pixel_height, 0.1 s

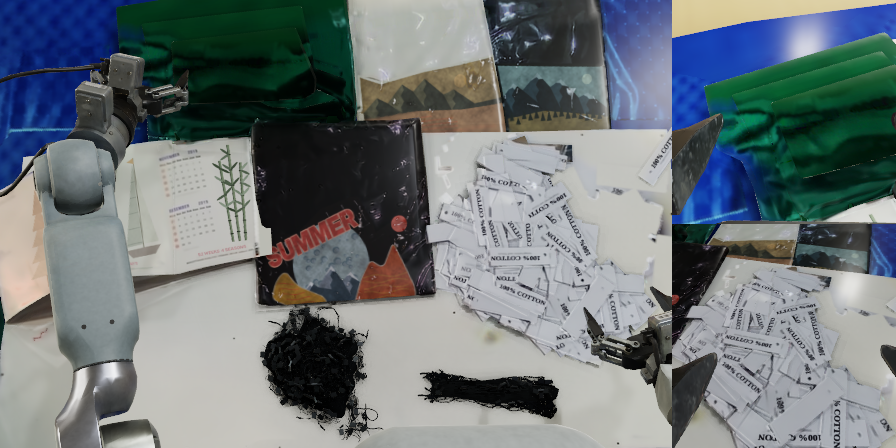R 403 1216 202, -23 58 78, 96 0 29, 101. L -276 1213 562, 19 58 79, 98 -2 -22, 101. Camera 1408, 0 97 25, 100 0 0

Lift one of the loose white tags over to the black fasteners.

R612298185497495499461
